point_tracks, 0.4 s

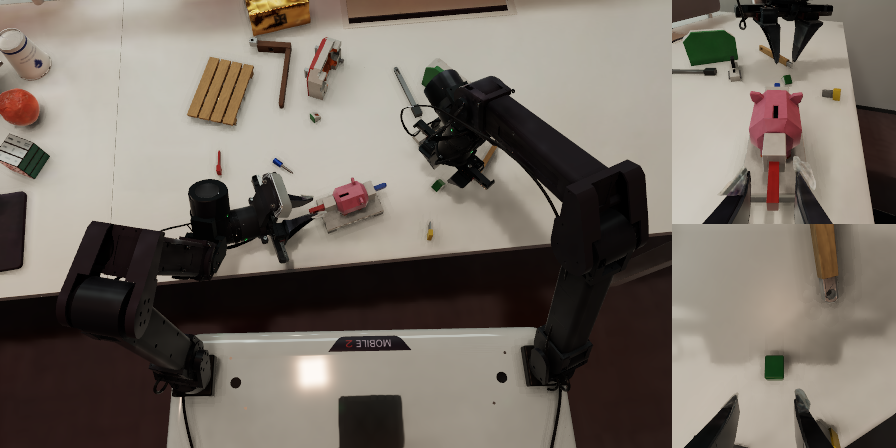R 205 -98 927, 1 31 95, 68 70 -23, 33. L -49 -28 885, 91 -23 34, 35 88 -33, 29. Camera 902, -1 -33 -95
0: (458.4, 142.8, 0.813)
1: (433.9, 163.1, 0.933)
2: (454.1, 181.7, 0.921)
10: (244.8, 224.1, 0.844)
11: (313.7, 220.7, 0.877)
12: (304.8, 197.2, 0.893)

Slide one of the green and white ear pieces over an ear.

0: (458.9, 144.0, 0.812)
1: (434.4, 165.3, 0.932)
2: (454.5, 183.5, 0.919)
10: (244.9, 224.1, 0.844)
11: (313.8, 221.1, 0.877)
12: (304.7, 196.9, 0.894)
